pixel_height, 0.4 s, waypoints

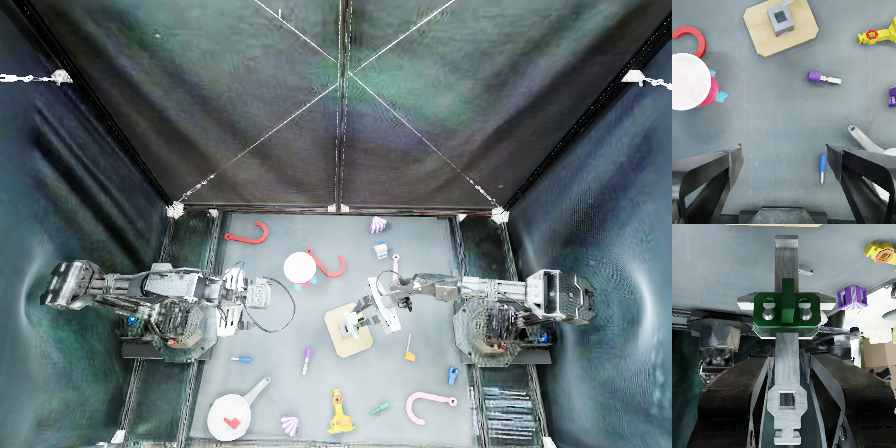R 66 1050 216, -66 70 -27, 38 0 -92, 18. L -192 940 217, 39 92 0, -1 1 -100, 61. Camera 1240, 1 90 44, 100 -1 0

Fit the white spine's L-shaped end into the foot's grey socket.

R352320161500503497482 L253310299500499499500
